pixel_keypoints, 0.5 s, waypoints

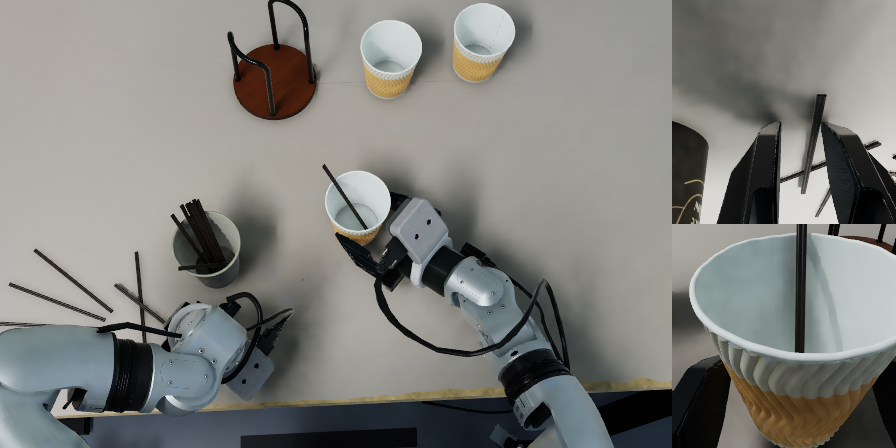R 29 -7 953, -75 -49 44, 63 -74 25, 62. L -167 119 939, -30 9 95, -60 76 -26, 21. Camera 939, 0 -32 -95

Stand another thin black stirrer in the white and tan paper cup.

R611572500504529501547453499 L366663483344667488355646482
